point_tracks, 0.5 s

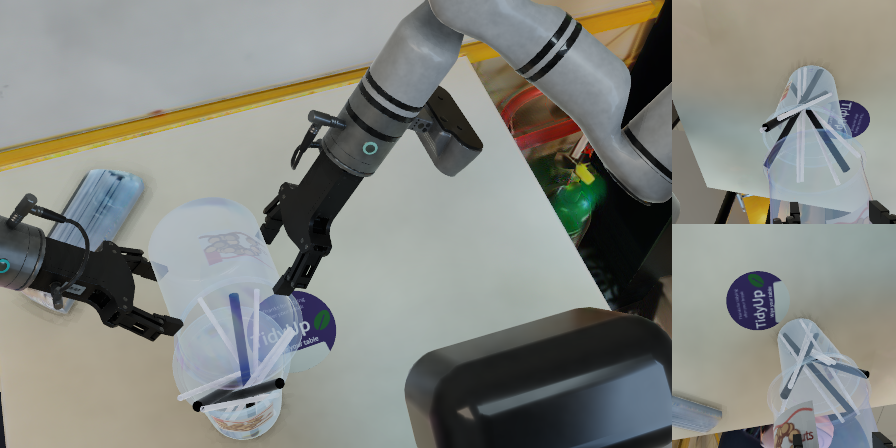R -58 32 773, -51 69 51, 32 70 -63, 64. L -174 71 757, 66 30 69, -34 -69 64, 64. Camera 954, 0 -53 -85
0: (339.6, 168.2, 0.712)
1: (266.6, 226.6, 0.800)
2: (290.1, 288.4, 0.746)
10: (44.2, 264.3, 0.675)
11: (149.4, 265.7, 0.784)
12: (166.6, 330.7, 0.730)

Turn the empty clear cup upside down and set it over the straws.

0: (370.0, 194.3, 0.718)
1: (280.3, 246.7, 0.795)
2: (305.8, 310.1, 0.742)
10: (76.4, 265.4, 0.654)
11: (171.4, 274.0, 0.767)
12: (190.4, 341.8, 0.714)
